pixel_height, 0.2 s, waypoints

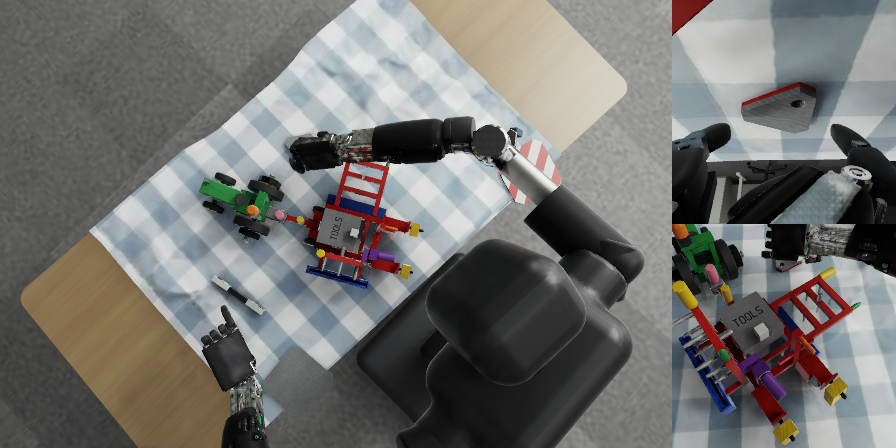R -68 1070 282, -39 81 43, -75 -1 -67, 75, tips 14 -1 146, -3 96 141, -2 40 81, -17 39 79, -33 39 78. L -214 960 -84, -23 71 66, -7 -69 72, 41, tips 6 21 147, 21 85 138, 14 40 79, 28 40 75, 44 41 72. Camera 1104, 0 99 10, 100 0 0

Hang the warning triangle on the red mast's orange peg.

R306148029500500500497m500500500 L227317143500500500506i500500500
